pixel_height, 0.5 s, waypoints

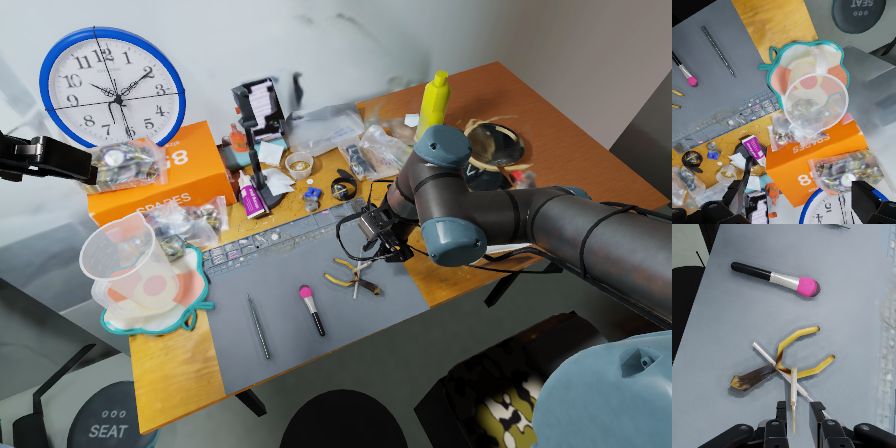R 69 675 407, -26 96 3, -56 -18 81, 22. L -342 340 316, 2 88 47, -100 0 6, 88. Camera 752, -1 82 58, 100 1 0

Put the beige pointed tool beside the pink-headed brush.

R364265017500500500501
